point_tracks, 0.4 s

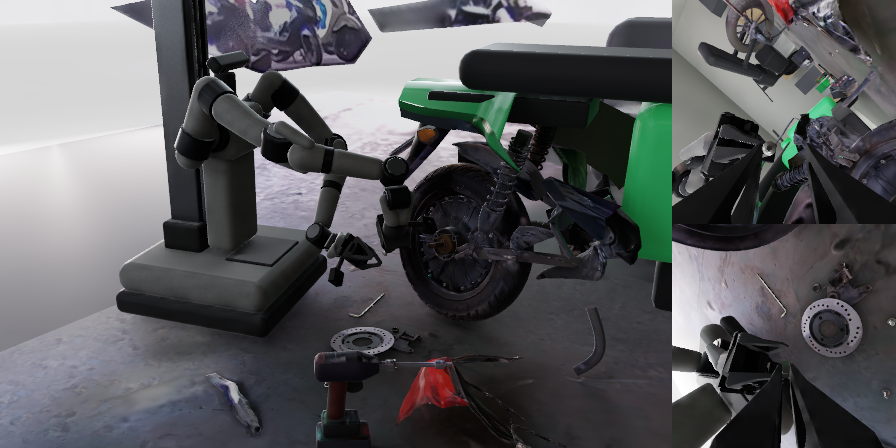R 137 64 1727, -8 55 83, 21 82 -53, 7. L 102 95 1778, 63 25 -74, 58 47 66, 39. Camera 956, 0 -94 -34
0: (395.9, 223.1, 1.627)
1: (387.5, 244.3, 1.734)
2: (390.1, 253.0, 1.719)
10: (345.3, 247.2, 1.866)
11: (380.0, 264.4, 1.797)
12: (367.9, 254.7, 1.758)

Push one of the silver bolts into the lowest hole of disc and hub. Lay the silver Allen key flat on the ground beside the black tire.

0: (395.9, 223.1, 1.627)
1: (387.8, 245.3, 1.732)
2: (389.7, 251.8, 1.721)
10: (349.6, 246.4, 1.853)
11: (383.8, 261.1, 1.776)
12: (369.6, 251.4, 1.740)
